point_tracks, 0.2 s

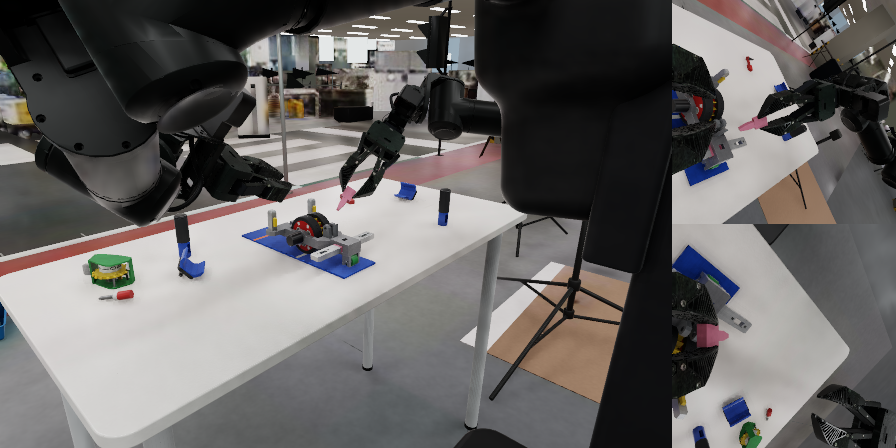R 28 -65 920, -53 79 -32, -84 -55 2, 21. L -94 -72 781, 54 5 84, 62 65 -43, 23. Camera 403, 0 -94 -34
0: (378.7, 149.0, 0.958)
1: (358.2, 197.6, 0.920)
2: (341.3, 186.6, 0.921)
10: (231.9, 172.5, 0.680)
11: (289.5, 190.3, 0.772)
12: (275.3, 175.0, 0.790)

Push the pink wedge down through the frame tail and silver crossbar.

0: (371.8, 143.9, 0.943)
1: (351.7, 194.4, 0.914)
2: (343.2, 189.7, 0.911)
10: (231.9, 172.9, 0.679)
11: (289.7, 191.0, 0.770)
12: (275.1, 175.2, 0.789)
